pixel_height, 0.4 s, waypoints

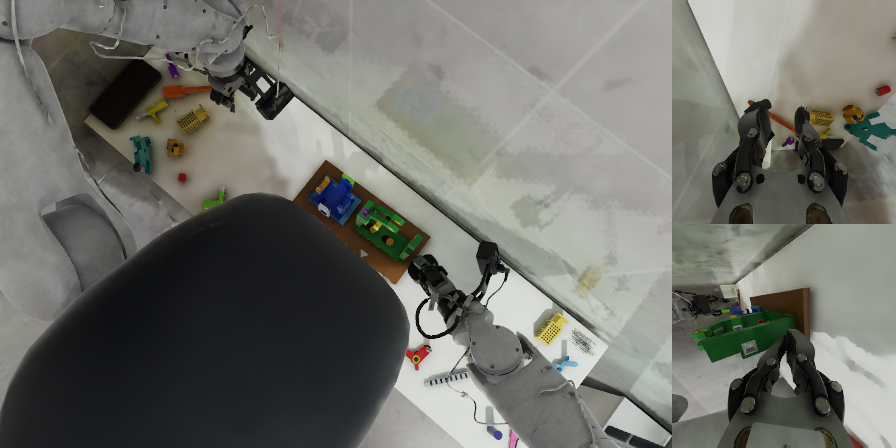R 161 943 101, -41 56 72, 38 83 -42, 0. L -202 919 429, -3 100 -4, -61 -5 -79, 30. Camera 994, 0 98 18, 100 0 0

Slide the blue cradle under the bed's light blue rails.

R418260052500500500500 L189086054498436503501
